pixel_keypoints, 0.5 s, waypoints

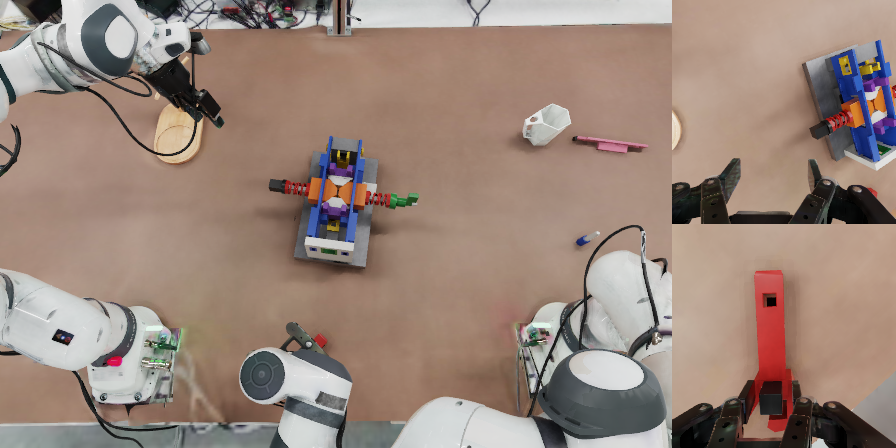R -109 351 924, 0 35 94, 73 64 -24, 37. L -287 -233 903, 34 43 84, 82 31 -49, 67. Camera 1039, 0 -34 -94

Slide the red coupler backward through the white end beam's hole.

R446725500450720496456730505 L338290500386352502363342498
